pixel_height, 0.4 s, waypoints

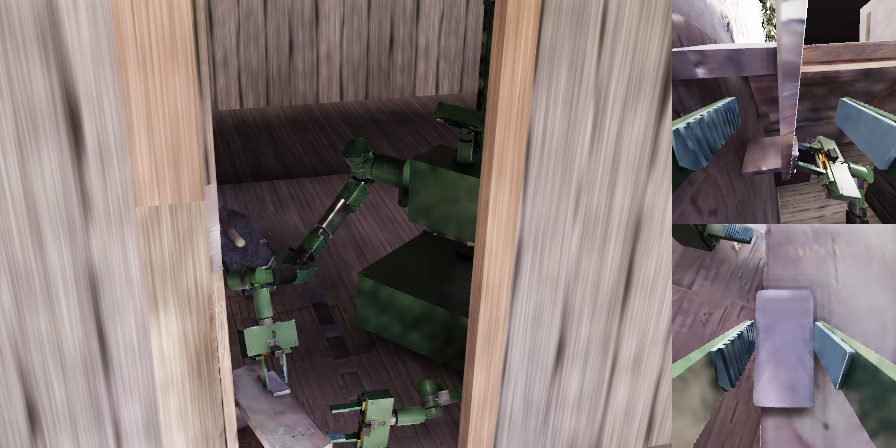R -164 1353 1802, 16 86 -47, -85 -12 -52, 52. L -7 1394 1672, -95 -12 -30, 10 -99 8, 86. Base. Camera 1512, 0 44 90, 100 0 0

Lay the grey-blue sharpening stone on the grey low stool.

R275373180501500500460 L334424118500500500500 B500500500
